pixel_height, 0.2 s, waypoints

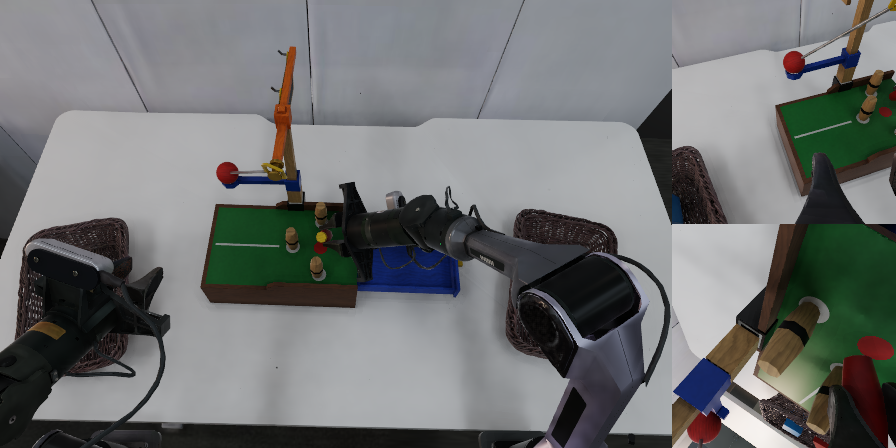R -5 746 386, -63 72 30, 19 51 -84, 22. L -249 564 237, 26 53 81, 95 0 -31, 37. Camera 884, 1 88 48, 100 -1 0

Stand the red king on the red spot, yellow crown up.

R325235136469510513478 L139272320500500500501
